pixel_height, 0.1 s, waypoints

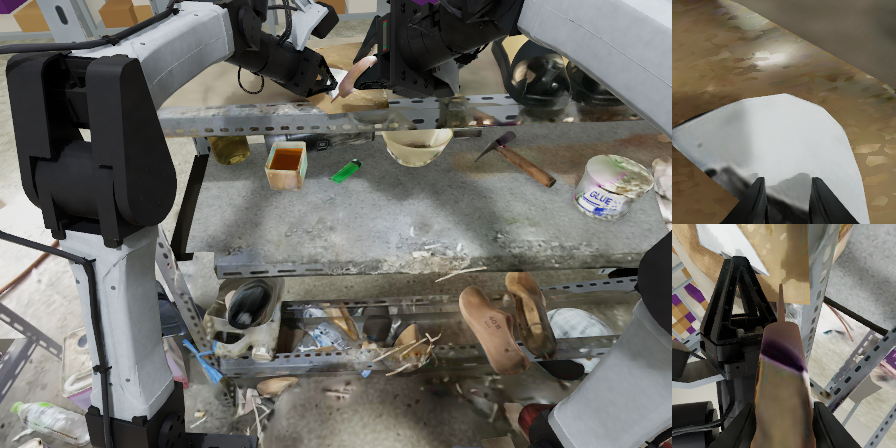R 30 239 489, -61 58 53, -2 66 -75, 28. L -26 317 623, 64 58 51, 64 -3 -77, 22. Camera 558, -2 74 68, 100 3 0

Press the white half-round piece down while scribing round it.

R370070331502500500472 L326089225492499502501
